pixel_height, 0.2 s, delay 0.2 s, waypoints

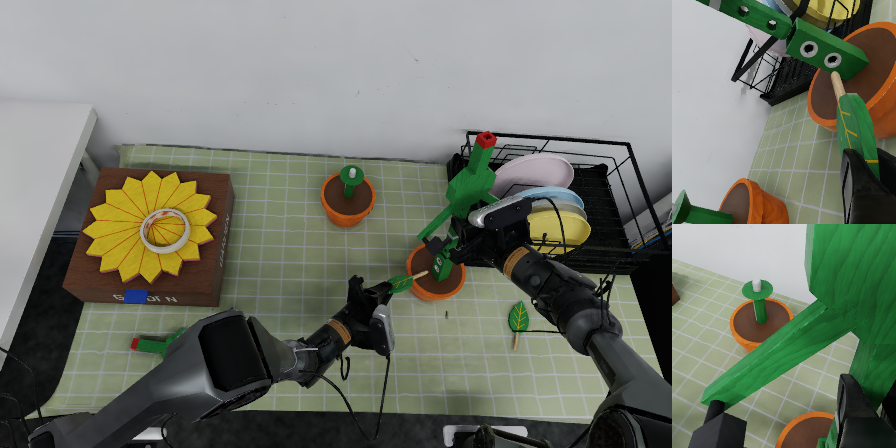R 268 636 357, -36 53 77, 91 0 43, 16. L 159 790 283, 69 25 68, 25 80 -55, 6. Camera 893, 7 88 47, 100 -8 0

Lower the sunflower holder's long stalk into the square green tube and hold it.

R460223249501500500484 L386290102500501500494
